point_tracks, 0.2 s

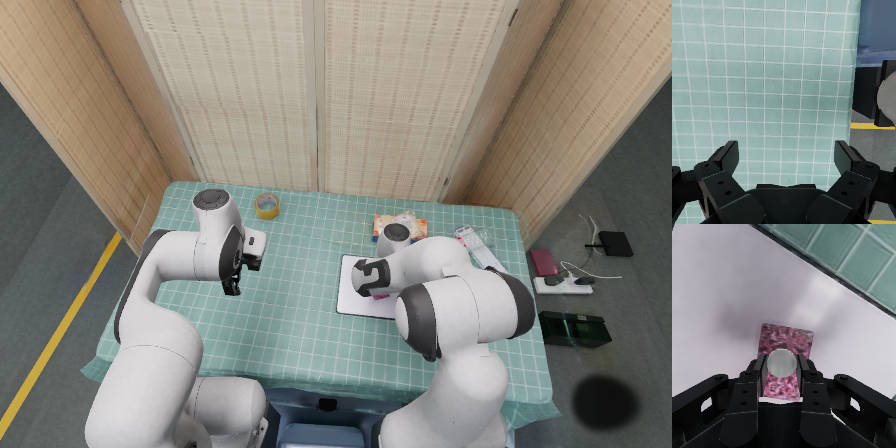R 154 206 1252, -2 56 83, -91 33 -25, 26. L -255 142 988, -4 59 81, -9 81 -59, 85. Camera 1208, 2 -55 -84
0: (386.3, 268.3, 1.153)
1: (387.5, 282.3, 1.258)
2: (375.6, 287.3, 1.247)
10: (231.9, 253.7, 0.891)
11: (235.6, 295.1, 0.957)
12: (245.2, 260.1, 1.019)

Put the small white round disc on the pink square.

0: (384.8, 267.7, 1.174)
1: (382.7, 282.6, 1.277)
2: (377.5, 284.7, 1.272)
10: (231.8, 253.7, 0.891)
11: (235.5, 295.1, 0.957)
12: (245.2, 260.1, 1.019)
